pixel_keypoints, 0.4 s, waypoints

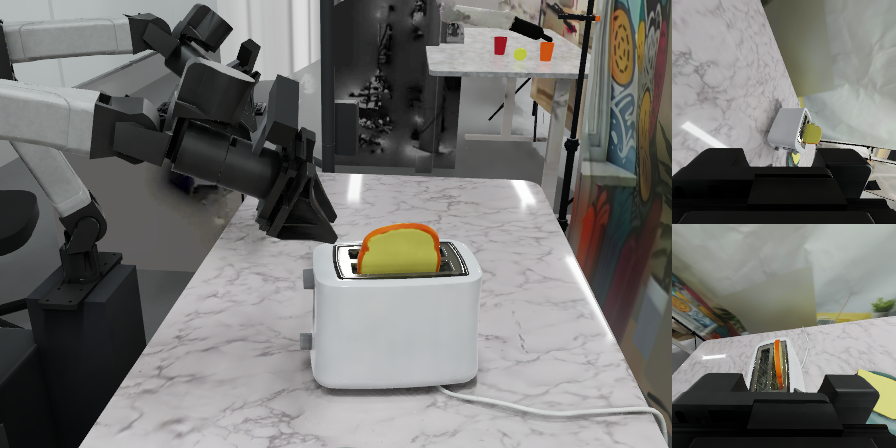R -11 3 792, 91 30 30, 3 67 -75, 34. L -144 -147 1074, 78 62 -11, 36 -58 -73, 30. Camera 561, 0 -92 -40

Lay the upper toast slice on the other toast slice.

R412472515501497520505539520 L356299500416349498407383501
